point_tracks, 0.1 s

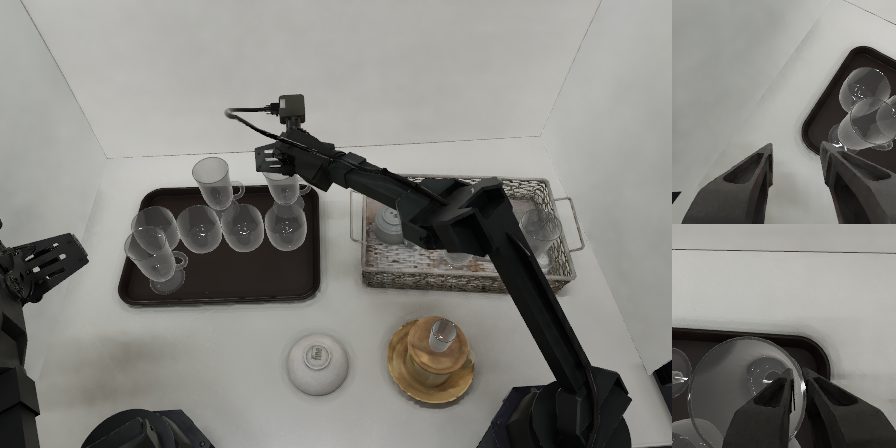R -83 -119 937, -9 3 100, 99 -8 10, 4. L -412 61 621, -40 -6 91, 82 -47 33, 30. Camera 832, 0 -58 -81
0: (296.0, 156.7, 0.818)
1: (289.9, 167.1, 0.936)
2: (301.5, 166.4, 0.938)
10: (13.8, 284.5, 0.511)
11: (54.6, 259.4, 0.629)
12: (16.6, 277.6, 0.612)

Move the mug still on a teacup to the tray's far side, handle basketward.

0: (294.7, 162.5, 0.827)
1: (290.2, 171.8, 0.945)
2: (299.8, 170.8, 0.947)
10: (13.8, 284.4, 0.511)
11: (55.0, 259.3, 0.629)
12: (16.3, 277.8, 0.612)
